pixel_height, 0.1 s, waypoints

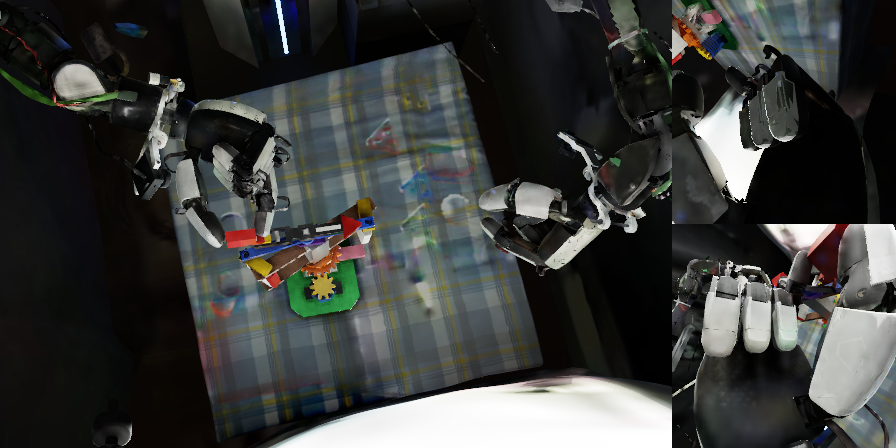R -109 820 158, 15 44 -88, -96 -14 -24, 32, tips 39 103 72, 40 45 78, 22 77 8, 37 76 -6, 51 75 -20. L 204 959 206, -98 10 -16, 17 86 -49, 24, tips 45 -94 67, 42 -43 69, 27 -70 9, 41 -69 -5, 55 -66 -17. Camera 1104, 0 98 20, 100 0 0

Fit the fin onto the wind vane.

R240231281500500501485t500501500i500500500 L489215145500500500506t500501500i500500500
